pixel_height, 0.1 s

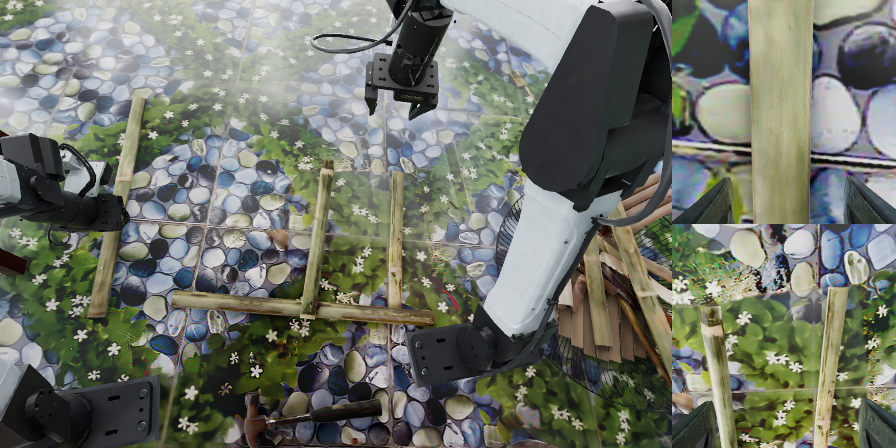R 149 453 414, 1 100 5, 100 0 -7, 70. L -389 660 267, -1 96 29, 100 -1 7, 55. Camera 689, 10 92 38, 99 -11 0

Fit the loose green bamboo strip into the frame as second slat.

R392110235500500500501 L114218014504501502501
